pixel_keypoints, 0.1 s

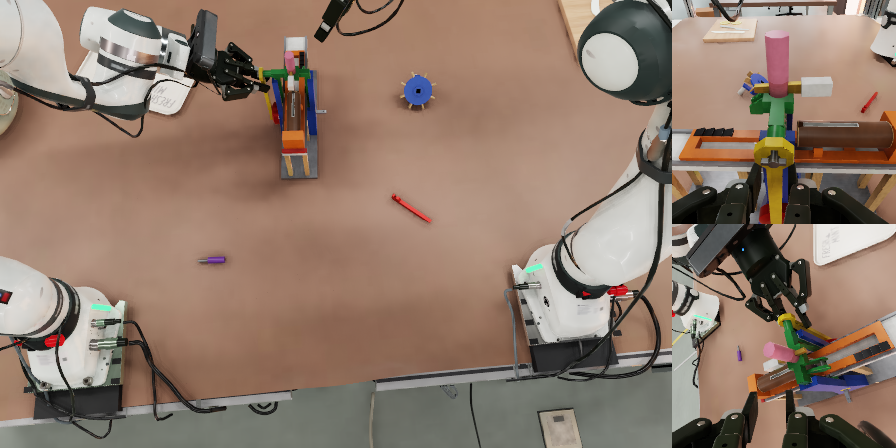R -25 -374 957, -55 64 54, 20 -53 82, 27. L -159 -310 1075, 85 16 50, 2 94 -34, 26. Camera 1088, -1 -33 -94

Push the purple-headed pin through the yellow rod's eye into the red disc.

R522138500485219503490212498 L372265496426304497426278497
